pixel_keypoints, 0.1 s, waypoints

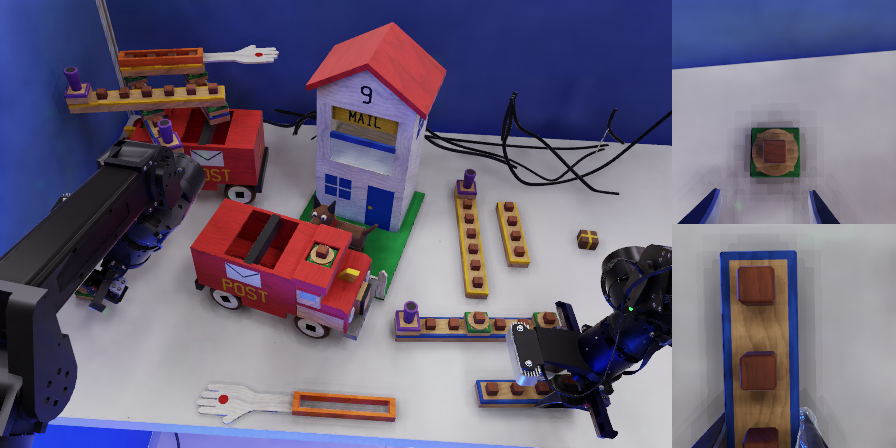R 261 210 744, -42 62 66, -1 -73 68, 31. L -323 72 811, -62 46 64, 15 -73 67, 44. Camera 701, 3 -68 -73

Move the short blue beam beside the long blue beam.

R772681504706760518702739490 L304520500278549502258607499
